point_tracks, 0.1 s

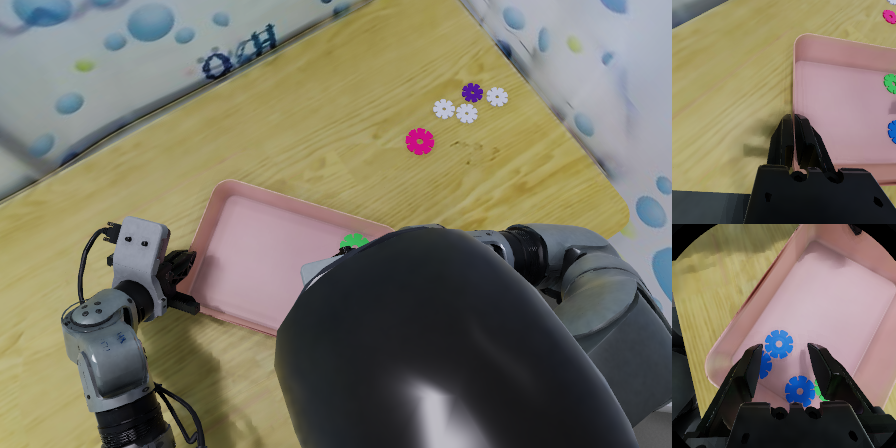R -7 92 665, -56 37 74, -24 -93 28, 50. L -192 42 682, 32 -40 86, 94 25 -23, 3. Camera 703, 0 -28 -96
0: (390.5, 267.7, 0.576)
1: (337.0, 323.9, 0.655)
2: (323.8, 270.3, 0.675)
10: (126.9, 305.8, 0.579)
11: (196.0, 259.0, 0.679)
12: (180.2, 254.2, 0.684)

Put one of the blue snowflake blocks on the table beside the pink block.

0: (389.7, 271.5, 0.576)
1: (336.8, 328.3, 0.655)
2: (323.1, 275.4, 0.675)
10: (127.9, 306.9, 0.580)
11: (195.5, 259.9, 0.681)
12: (182.1, 255.9, 0.686)
